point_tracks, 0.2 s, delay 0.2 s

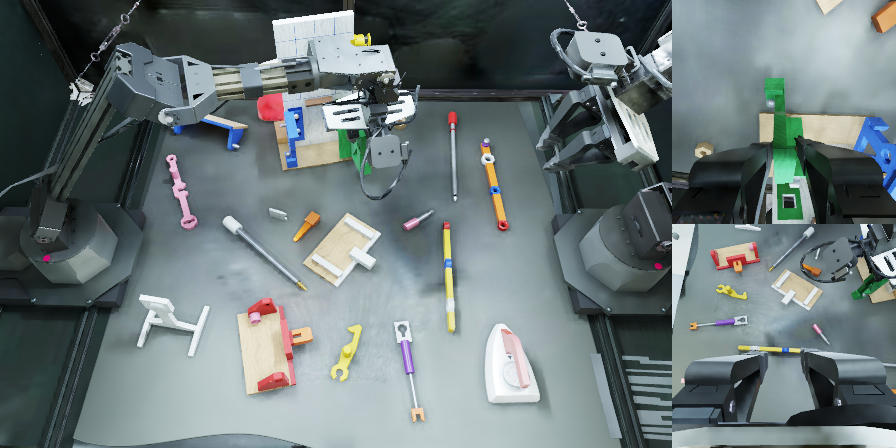R 270 -88 640, -59 43 69, 2 -84 54, 26. L 44 -162 928, -10 32 94, -96 20 -17, 16. Camera 810, -1 -54 -84
0: (644.8, 97.9, 0.558)
1: (553.0, 168.7, 0.628)
2: (545.6, 141.1, 0.653)
10: (371.0, 99.6, 0.815)
11: (350.5, 137.4, 0.925)
12: (369.5, 134.0, 0.931)

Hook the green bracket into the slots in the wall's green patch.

0: (644.9, 97.9, 0.558)
1: (553.0, 168.7, 0.628)
2: (545.6, 141.0, 0.653)
10: (365.8, 87.8, 0.806)
11: (354.0, 131.4, 0.915)
12: (364.8, 129.9, 0.918)
